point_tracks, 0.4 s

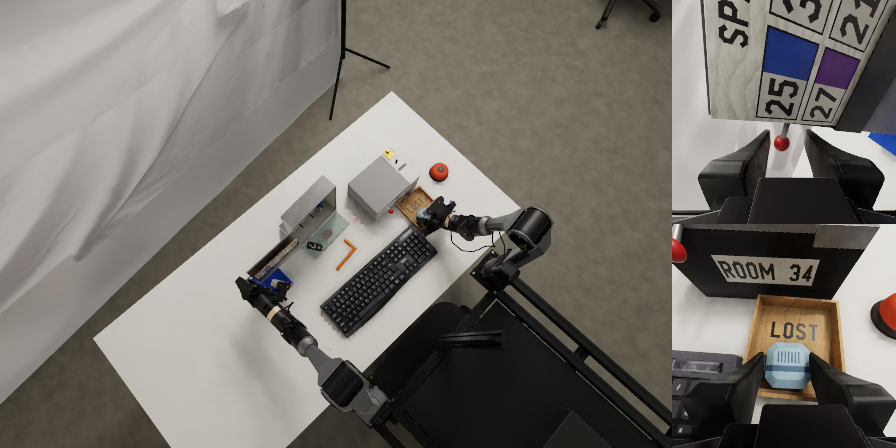R 321 -35 1471, -44 -21 87, 71 -68 19, 50. L -277 176 1239, -73 -57 38, 29 24 93, 41. Camera 1434, -1 -28 -96
0: (448.0, 221.2, 1.366)
1: (418.8, 221.0, 1.465)
2: (431.8, 207.9, 1.478)
10: (270.7, 308.1, 1.194)
11: (249.3, 283.3, 1.268)
12: (239.2, 281.1, 1.211)

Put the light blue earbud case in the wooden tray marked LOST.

0: (447.8, 221.3, 1.368)
1: (419.0, 220.6, 1.466)
2: (431.2, 208.3, 1.479)
10: (275.2, 312.3, 1.186)
11: (253.2, 286.9, 1.259)
12: (243.2, 285.0, 1.201)
